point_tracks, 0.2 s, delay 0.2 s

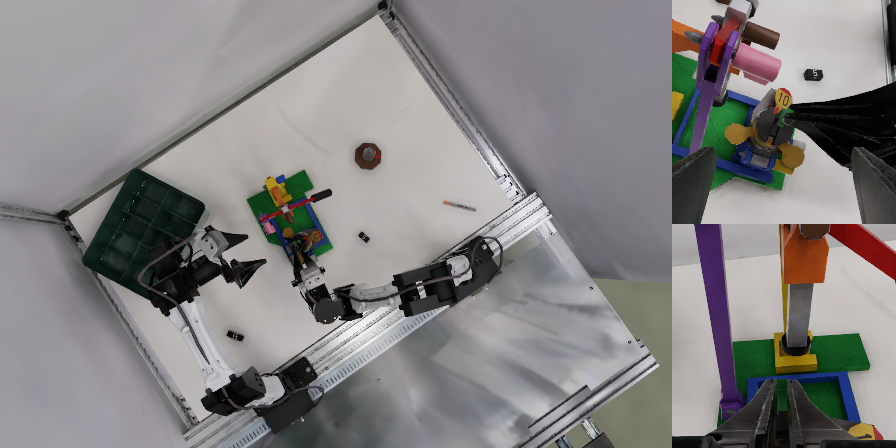R -102 57 1252, -41 -91 4, 91 -41 6, 8. L -196 59 1142, 80 -51 32, 60 69 -41, 75. Camera 1425, 0 -8 -100
0: (315.1, 289.4, 1.247)
1: (290.9, 248.6, 1.251)
2: (301.0, 244.1, 1.253)
10: (206.2, 277.0, 1.104)
11: (262.7, 263.9, 1.123)
12: (241.3, 235.1, 1.161)

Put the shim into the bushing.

0: (317.2, 289.1, 1.255)
1: (294.5, 248.0, 1.261)
2: (301.6, 244.8, 1.261)
10: (206.2, 277.0, 1.104)
11: (262.7, 264.0, 1.122)
12: (241.3, 235.1, 1.162)
